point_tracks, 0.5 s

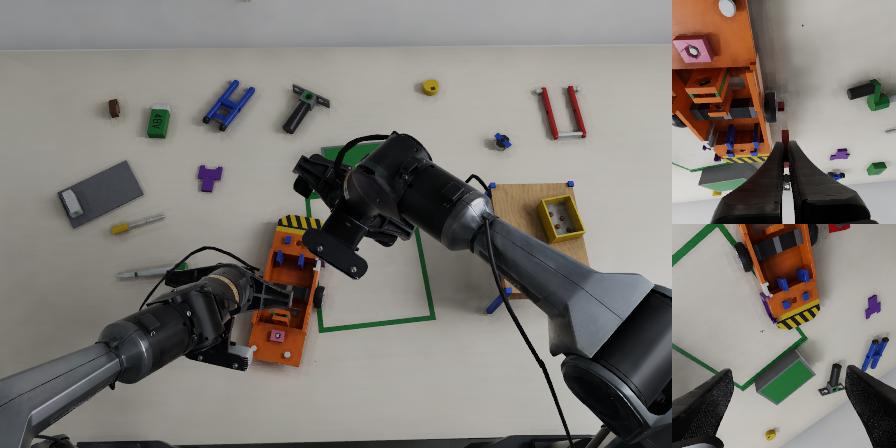R 7 -21 759, -22 12 97, -84 -52 -12, 94. L -134 78 804, 7 -9 99, -98 -18 6, 5. Camera 850, 0 -41 -91
0: (365.0, 192.5, 0.642)
1: (376.9, 230.7, 0.766)
2: (305.0, 185.9, 0.752)
10: (218.2, 297.2, 0.685)
11: (233.3, 277.3, 0.805)
12: (250.5, 280.6, 0.803)

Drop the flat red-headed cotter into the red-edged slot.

0: (364.9, 192.7, 0.643)
1: (376.9, 230.8, 0.766)
2: (304.9, 185.9, 0.752)
10: (220.7, 299.8, 0.690)
11: (237.8, 279.6, 0.810)
12: (251.3, 282.1, 0.809)
